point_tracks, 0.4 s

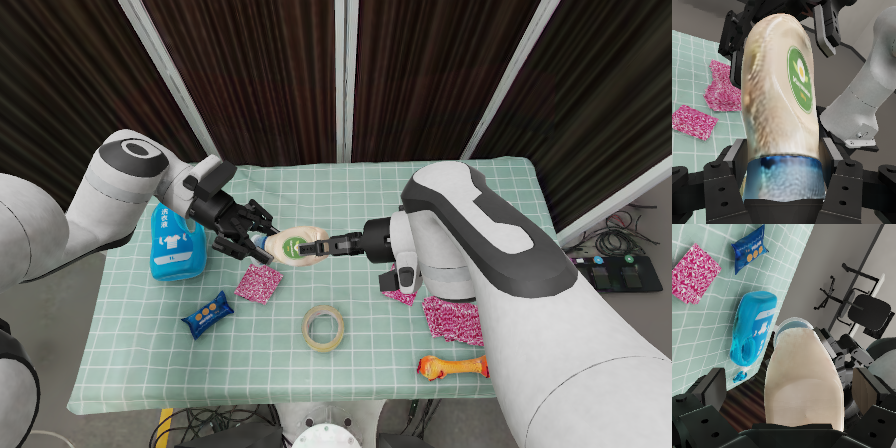R -38 44 654, -89 13 43, -44 0 -90, 85. L -122 43 681, 82 56 11, -29 58 -76, 49. Camera 890, -2 -43 -90
0: (377.5, 241.1, 0.602)
1: (328.5, 246.3, 0.702)
2: (300.2, 250.1, 0.607)
10: (217.3, 211.0, 0.668)
11: (263.3, 258.6, 0.655)
12: (279.0, 235.9, 0.707)

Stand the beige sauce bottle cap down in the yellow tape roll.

0: (374.6, 239.0, 0.600)
1: (325.1, 243.1, 0.698)
2: (296.9, 247.4, 0.603)
10: (217.0, 211.0, 0.669)
11: (267.8, 251.5, 0.671)
12: (274.4, 242.0, 0.693)
